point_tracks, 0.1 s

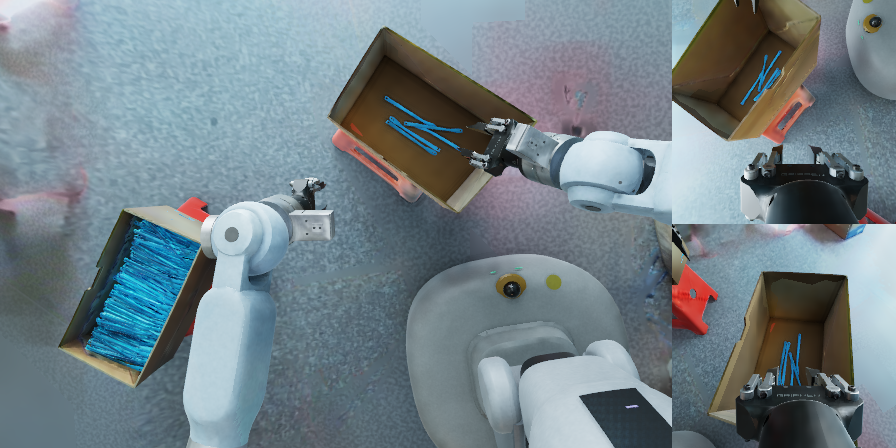R 236 -155 906, -36 -30 88, 43 -90 -13, 39. L -23 -53 915, 29 -24 92, 5 97 24, 36. Camera 1515, -10 11 -99
0: (510.2, 149.9, 0.800)
1: (458.5, 153.7, 0.910)
2: (473.5, 123.7, 0.902)
10: (299.8, 209.4, 0.804)
11: (324.3, 210.0, 0.922)
12: (322.6, 180.2, 0.909)

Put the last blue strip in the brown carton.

0: (513.2, 150.7, 0.793)
1: (460.7, 154.4, 0.903)
2: (476.1, 123.8, 0.895)
10: (299.8, 209.4, 0.804)
11: (324.3, 210.2, 0.922)
12: (322.6, 180.0, 0.909)
